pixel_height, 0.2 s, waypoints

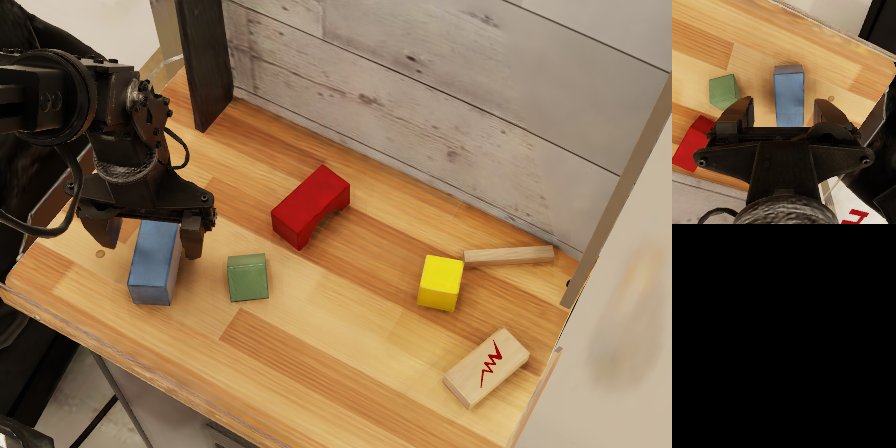R -132 581 334, 0 100 2, -99 0 12, 52. Camera 645, 0 86 51, 100 0 0

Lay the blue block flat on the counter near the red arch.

R147233056499498500500
